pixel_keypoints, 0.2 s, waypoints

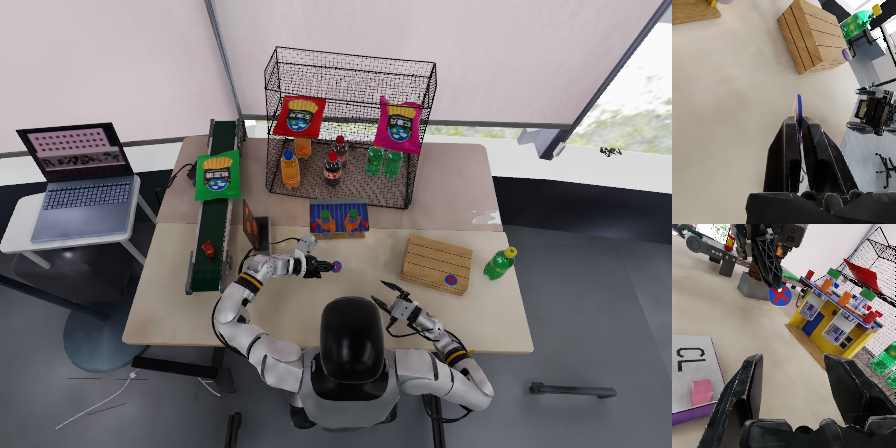R 121 188 1074, -78 -48 40, 52 -86 -4, 45. L -13 123 1098, 85 6 53, 52 13 -85, 3. Camera 1126, 2 -51 -86

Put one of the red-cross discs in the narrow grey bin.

R589642490549610501567583505 L442556482477548510473547501
